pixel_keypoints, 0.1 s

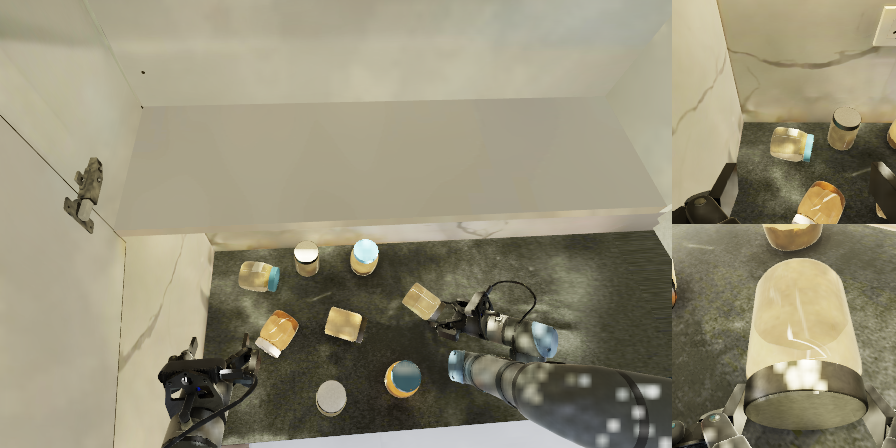R 303 270 1101, -68 -4 74, 63 -54 55, 75. L -211 211 670, -9 -43 90, 100 -5 7, 87. Camera 1109, 3 -51 -86

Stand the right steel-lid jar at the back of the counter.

R637647498593646503605620493
